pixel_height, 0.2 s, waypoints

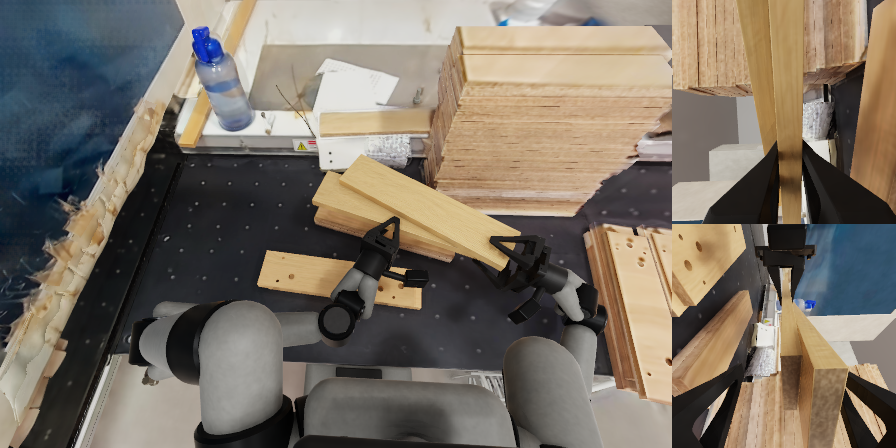R 289 565 254, -88 0 48, 1 -100 2, 84. L 109 562 318, 51 1 86, 0 100 -1, 18. Camera 738, -2 87 49, 100 2 0

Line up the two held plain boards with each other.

R477247168498500497506 L397224181501500499482
